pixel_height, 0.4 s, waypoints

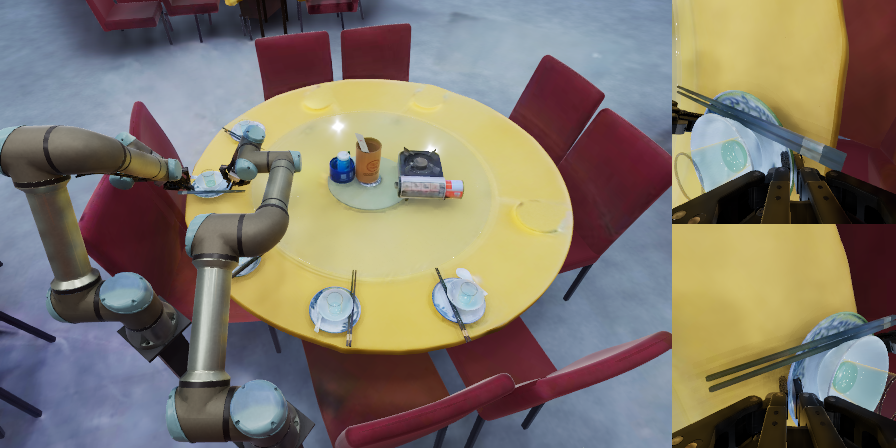R -445 1088 1150, -50 86 8, -85 -50 13, 8. L -602 1085 1134, 47 87 15, -83 50 -26, 7. Camera 1127, -1 76 65, 100 1 0

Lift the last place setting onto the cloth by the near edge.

R230187032499500500492 L191189035500500500493
